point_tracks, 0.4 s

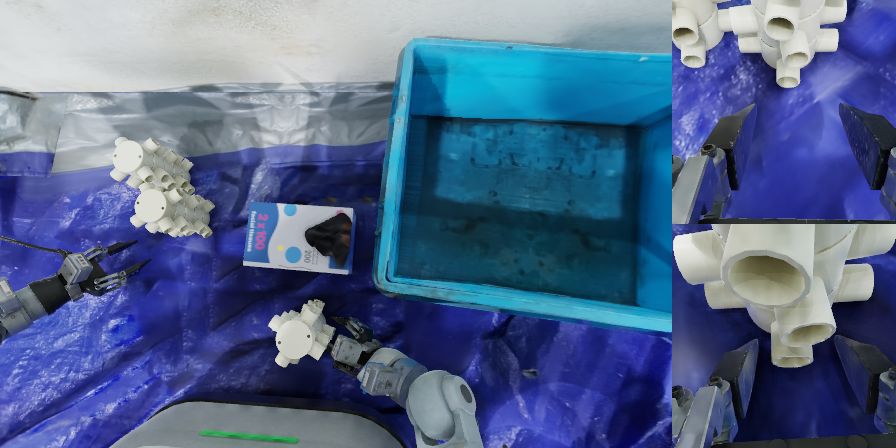R -13 237 764, -59 -15 79, 35 -93 9, 53. L -434 62 757, 62 -42 67, 67 72 -17, 53. Camera 791, -11 -13 -99
0: (365.4, 354.3, 0.669)
1: (324.2, 345.8, 0.761)
2: (335.8, 314.4, 0.767)
10: (79.4, 280.7, 0.677)
11: (149.5, 264.4, 0.751)
12: (130.5, 240.2, 0.763)

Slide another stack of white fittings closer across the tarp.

0: (365.4, 355.1, 0.668)
1: (324.4, 346.1, 0.760)
2: (335.5, 315.7, 0.767)
10: (79.4, 280.8, 0.677)
11: (149.4, 264.3, 0.751)
12: (130.5, 240.2, 0.763)
